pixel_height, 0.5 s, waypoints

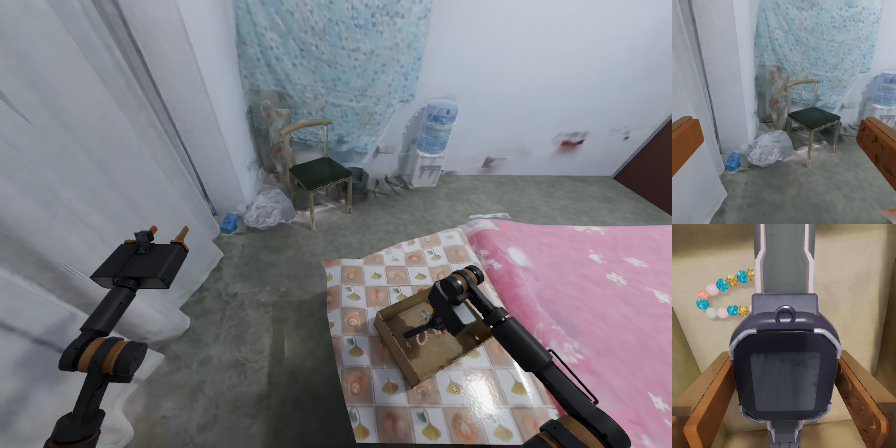R 351 777 330, 0 100 0, 30 0 -95, 43. L -420 412 402, 1 -1 100, 100 0 -1, 72. Base. Camera 875, 0 69 72, 100 0 0

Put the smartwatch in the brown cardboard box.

R434330040498497500513 L169231462500500500500
